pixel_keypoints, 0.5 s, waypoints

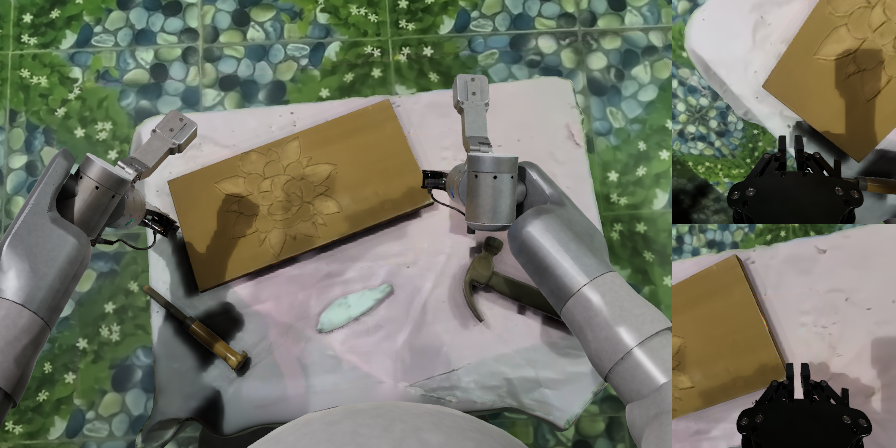R 157 -67 1288, -8 -12 99, 100 3 9, 8. L -252 -12 1270, 10 7 99, 84 53 -12, 9. Camera 1298, 0 -24 -97

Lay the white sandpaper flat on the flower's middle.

R617493492562517485604470496 L252548451313535454259499453
